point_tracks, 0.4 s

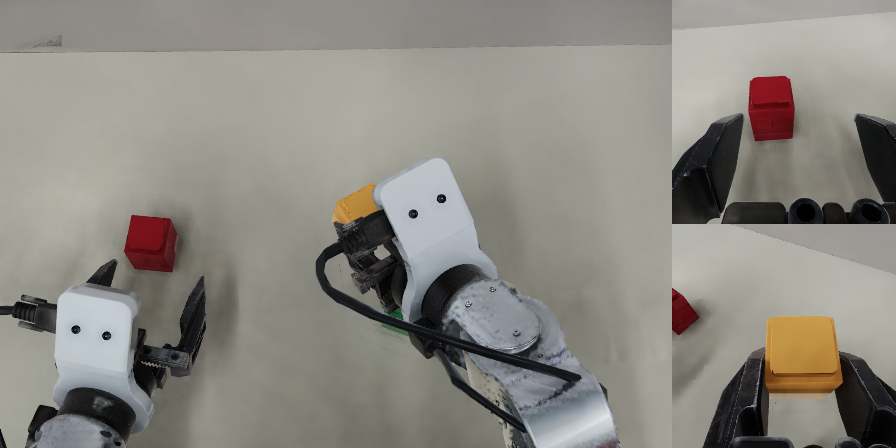R 22 0 651, -47 -44 76, 85 -47 26, 32. L -134 43 667, 19 -72 66, 98 18 -9, 63. Camera 685, 0 -38 -92
0: (461.1, 308.9, 0.559)
1: (335.6, 240.5, 0.644)
2: (395.0, 207.6, 0.657)
10: (97.6, 421.1, 0.587)
11: (210.5, 291.3, 0.663)
12: (102.8, 271.0, 0.671)

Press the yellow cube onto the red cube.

0: (461.0, 309.2, 0.559)
1: (345.3, 235.1, 0.646)
2: (385.7, 212.8, 0.655)
10: (93.4, 423.3, 0.584)
11: (199.3, 285.7, 0.659)
12: (89.3, 271.8, 0.665)
